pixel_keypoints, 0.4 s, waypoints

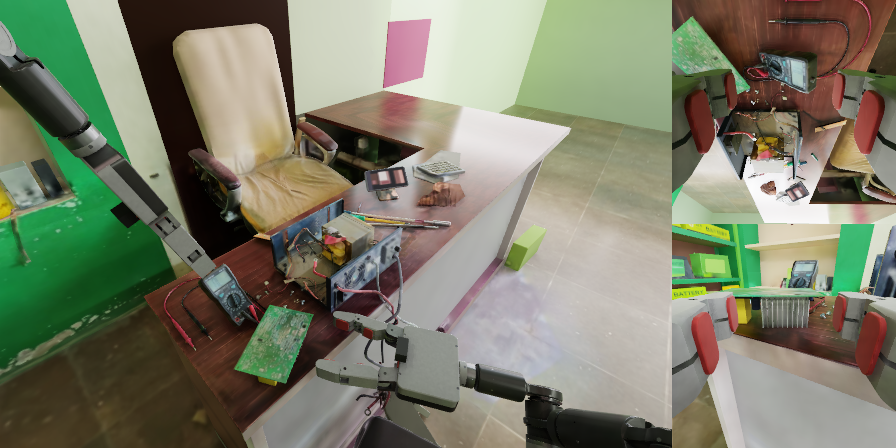R -14 253 689, -96 -15 23, 27 -54 80, 106. L -294 62 650, 22 65 73, -70 -41 58, 105. Base. Camera 651, 0 -82 -58

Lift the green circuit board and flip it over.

R544694504480711509496642501 L319486500343526497369567503 B500500500
